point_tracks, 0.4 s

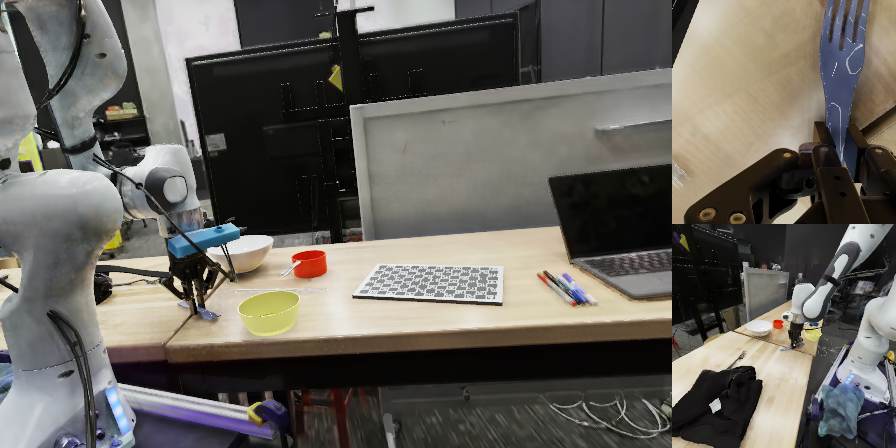R -301 179 959, 11 97 23, -72 24 -65, 14. Camera 375, -11 -97 -23
0: (186.8, 254.1, 0.931)
1: (204.6, 303.8, 0.970)
2: (190.0, 309.5, 0.948)

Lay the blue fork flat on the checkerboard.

0: (188.1, 230.9, 0.920)
1: (203.2, 283.2, 0.955)
2: (194.6, 286.3, 0.942)
